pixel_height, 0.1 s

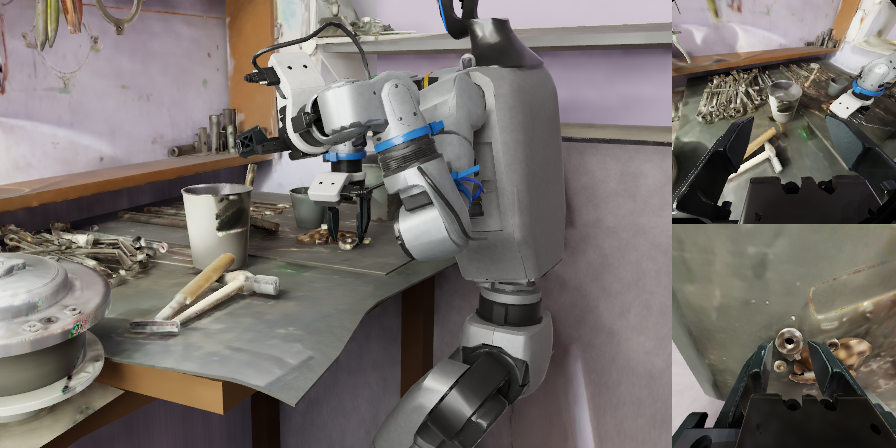R 17 252 1104, 1 100 0, -91 1 41, 40. L -77 82 862, -53 27 81, 83 -7 56, 82. Camera 272, 0 21 98, 100 1 0

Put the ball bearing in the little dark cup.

R348239016500500500501 L273144191500500500501
